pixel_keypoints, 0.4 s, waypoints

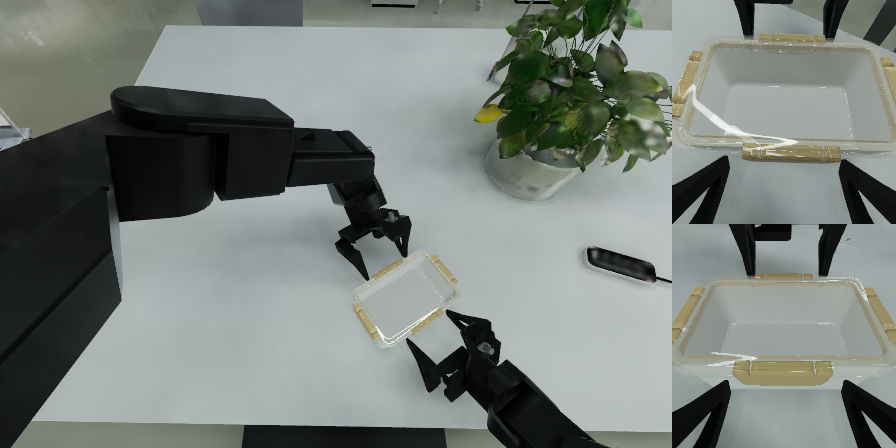R 165 182 511, -47 -42 78, 85 -46 26, 86. L 92 74 564, 39 88 27, -85 46 -26, 85. Base. Camera 593, 0 -49 -87

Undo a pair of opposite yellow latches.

R657745501572682503617633500 L525478501527581501569543499 B500500500
